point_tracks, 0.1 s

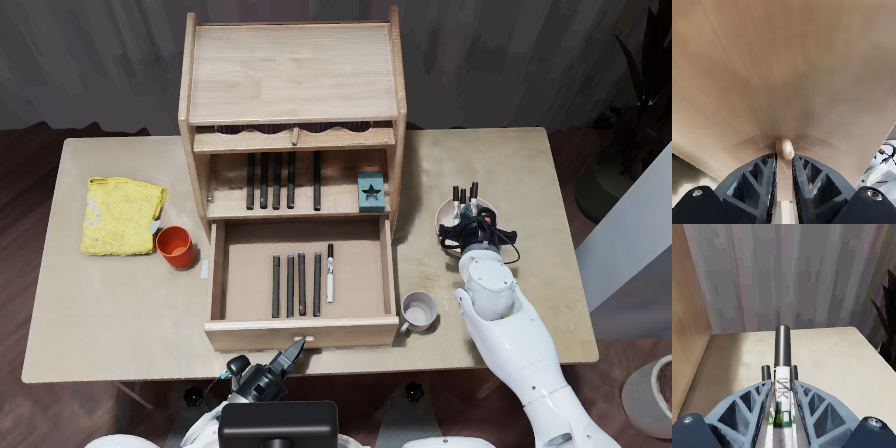R 282 -30 1262, 6 -62 78, 100 7 -2, 13. L -64 235 1205, 60 -65 46, 19 -45 -87, 11. Camera 1272, 2 -45 -89
0: (480.6, 247.3, 1.168)
1: (465.4, 208.8, 1.262)
2: (481.5, 210.0, 1.261)
10: (262.9, 391.1, 1.149)
11: (304.4, 341.6, 1.191)
12: (302.2, 345.9, 1.218)

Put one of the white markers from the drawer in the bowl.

0: (491.2, 237.1, 1.214)
1: (482.2, 199.5, 1.305)
2: (491.6, 200.7, 1.305)
10: (262.9, 391.1, 1.149)
11: (304.0, 342.2, 1.196)
12: (302.5, 345.1, 1.213)
